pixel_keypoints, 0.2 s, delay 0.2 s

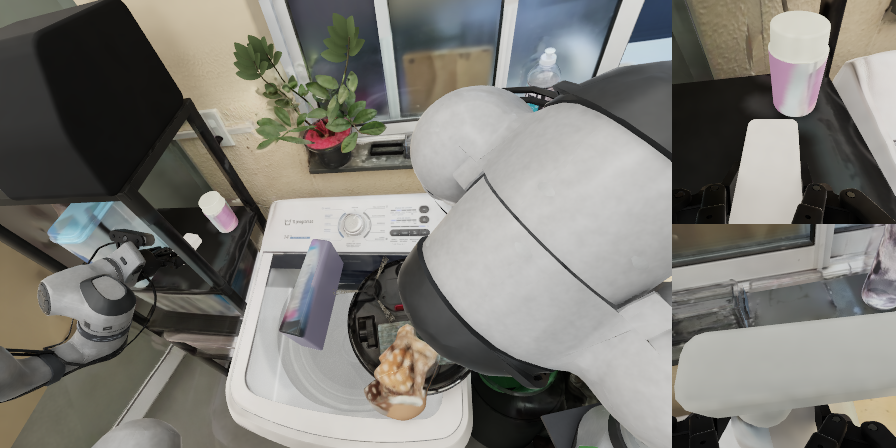R 300 -123 864, 39 -14 91, 91 19 -36, 69. L -436 76 1011, 43 -21 88, 90 13 -41, 49. Camera 998, -23 -61 -76

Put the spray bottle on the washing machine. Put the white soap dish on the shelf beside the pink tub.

R582433506574428499595429521 L325530567359513573352512554
